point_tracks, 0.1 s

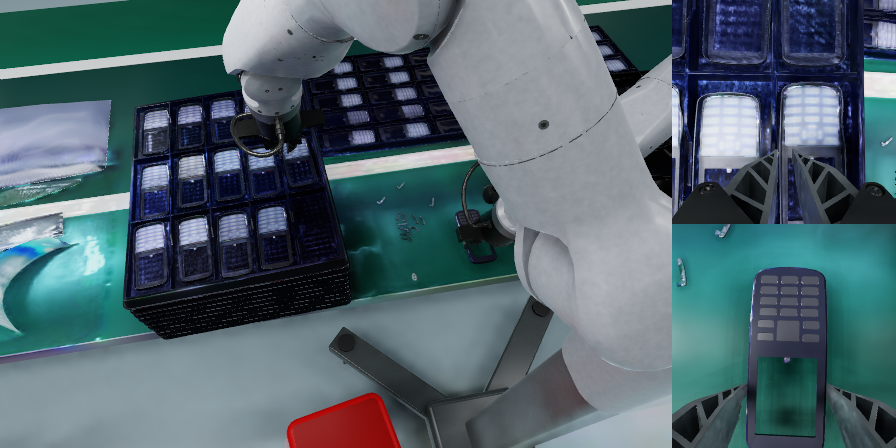R 278 36 855, -4 31 95, 98 -16 9, 51. L -90 -123 780, -4 33 94, 98 -18 10, 10. Camera 762, -1 -56 -83
0: (504.6, 222.9, 0.741)
1: (462.5, 245.4, 0.852)
2: (497.4, 239.6, 0.858)
10: (279.4, 116.2, 0.666)
11: (293.1, 152.7, 0.781)
12: (276.5, 155.4, 0.778)

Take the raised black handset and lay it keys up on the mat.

0: (503.3, 227.2, 0.748)
1: (465.2, 249.2, 0.859)
2: (493.0, 244.8, 0.864)
10: (279.0, 120.2, 0.675)
11: (292.6, 155.7, 0.790)
12: (276.4, 158.3, 0.787)
